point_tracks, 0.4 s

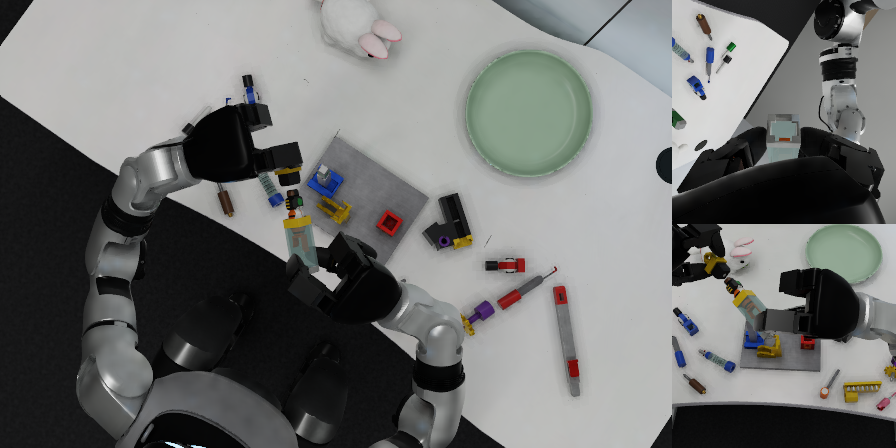R -40 39 1098, -72 -55 42, -61 20 -77, 23, tips -10 59 134, -11 91 131, -47 33 64. L -59 -80 1087, 70 -2 71, 71 -3 -70, 19, tips 4 69 123, 7 95 130, 44 39 55. Camera 1392, 0 -7 -100
0: (374.7, 312.8, 1.047)
1: (314.2, 251.4, 1.115)
2: (292.1, 259.2, 1.081)
3: (-0.010, 0.059, 0.134)
4: (-0.011, 0.091, 0.131)
5: (-0.047, 0.033, 0.064)
10: (209.1, 154.7, 1.002)
11: (298.7, 157.1, 1.073)
12: (277.2, 159.8, 1.101)
13: (0.004, 0.069, 0.123)
14: (0.007, 0.095, 0.130)
15: (0.044, 0.039, 0.055)

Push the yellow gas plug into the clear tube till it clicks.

0: (374.6, 312.8, 1.047)
1: (308.3, 253.5, 1.106)
2: (298.0, 257.1, 1.090)
4: (-0.011, 0.091, 0.132)
10: (212.5, 165.8, 1.005)
11: (295.7, 167.7, 1.084)
12: (284.6, 169.1, 1.098)
